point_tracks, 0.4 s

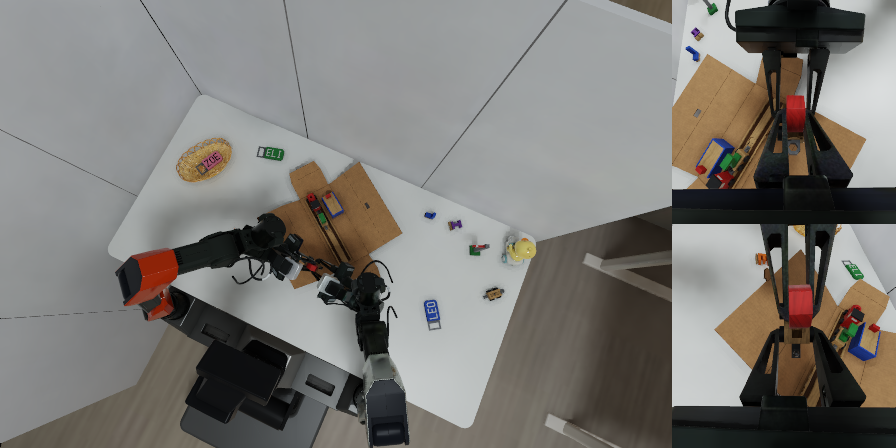R -49 115 965, -74 -48 47, 51 -86 -8, 29. L -66 108 939, 75 35 56, -47 88 9, 13. Camera 1103, 0 -20 -98
0: (352.0, 292.7, 0.908)
1: (313.2, 275.0, 0.967)
2: (322.4, 259.3, 0.963)
10: (271.1, 251.3, 0.872)
11: (307.5, 270.9, 0.941)
12: (313.5, 259.8, 0.938)

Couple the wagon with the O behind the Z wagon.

0: (351.6, 292.7, 0.908)
1: (313.7, 273.1, 0.965)
2: (321.0, 260.9, 0.962)
10: (274.7, 253.3, 0.878)
11: (311.8, 270.6, 0.946)
12: (315.4, 264.0, 0.944)
